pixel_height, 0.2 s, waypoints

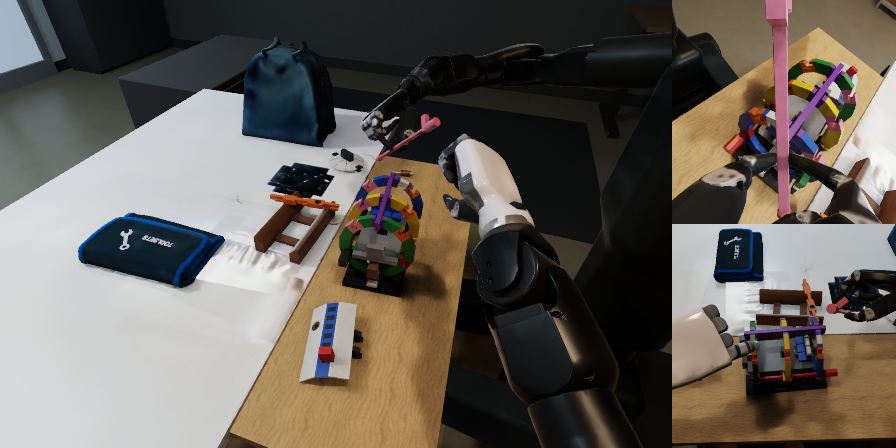R 113 379 693, 6 64 -77, -90 -29 -31, 8, tips 9 97 175, 10 127 185, -6 89 119, -24 94 123, -44 99 121. L 167 328 488, -39 57 72, 36 -63 69, 29, tips -13 101 176, -12 153 179, 3 103 116, 23 104 115, 41 111 118. Camera 570, 0 63 77, 100 0 0

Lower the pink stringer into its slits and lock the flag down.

R394150191500500500492t500499500i500501500r500500500 L455163262497504520504t500501500i500500500
